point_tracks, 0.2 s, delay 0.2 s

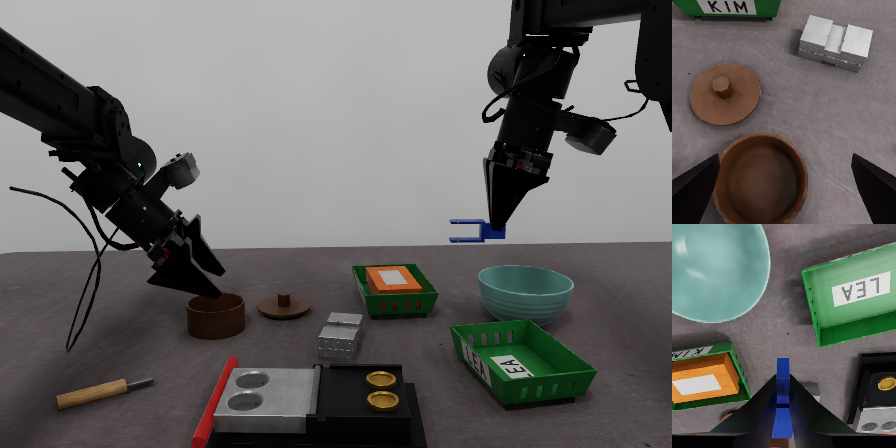R 186 -5 680, -24 95 21, -8 20 -98, 8. L -151 68 723, 70 67 25, 14 22 -97, 86. Camera 307, 0 -97 -23
0: (528.8, 117.6, 0.655)
1: (494.6, 217.4, 0.694)
2: (499.1, 222.0, 0.667)
10: (137.1, 213.5, 0.693)
11: (210.2, 293.9, 0.672)
12: (215.8, 266.9, 0.774)

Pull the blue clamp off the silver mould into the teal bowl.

0: (568.8, 127.7, 0.680)
1: (532.5, 223.2, 0.717)
2: (537.7, 227.1, 0.698)
10: (111.3, 221.8, 0.697)
11: (188.2, 299.1, 0.685)
12: (189.0, 271.9, 0.786)
